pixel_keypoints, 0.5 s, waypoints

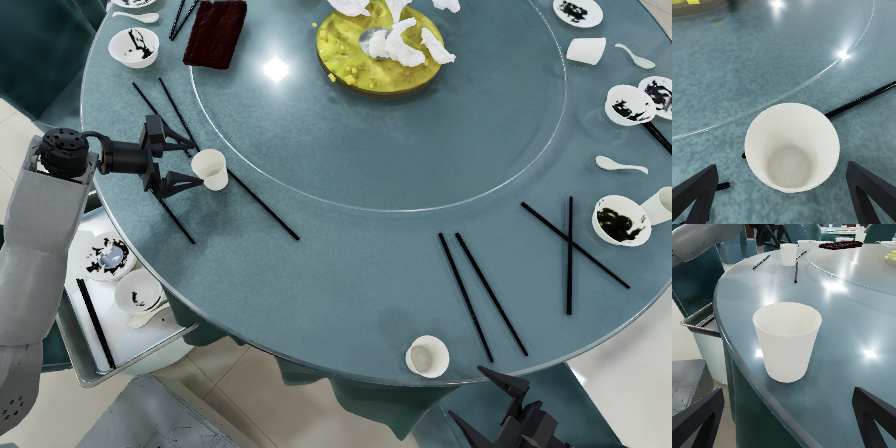R 223 282 634, -76 -52 40, 64 -68 34, 87. L -288 -122 764, 79 -1 62, 30 88 -36, 88. Camera 737, 5 -40 -91

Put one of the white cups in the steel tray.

R702832500614795498650711501 L309406520376435527371395508
